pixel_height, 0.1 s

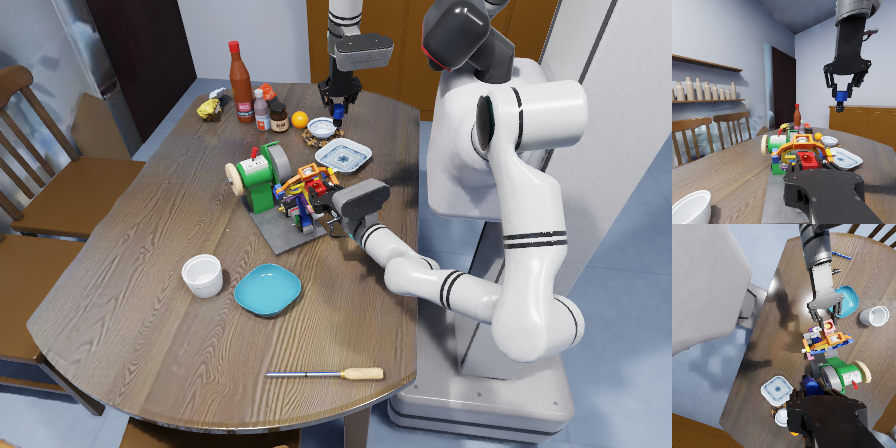R 0 467 818, -6 98 19, -96 -1 -26, 27. L -41 590 688, -51 16 85, 86 1 51, 30. Camera 807, -1 71 70, 100 1 0

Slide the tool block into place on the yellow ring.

R335117334501499500473 L320190217500500500470
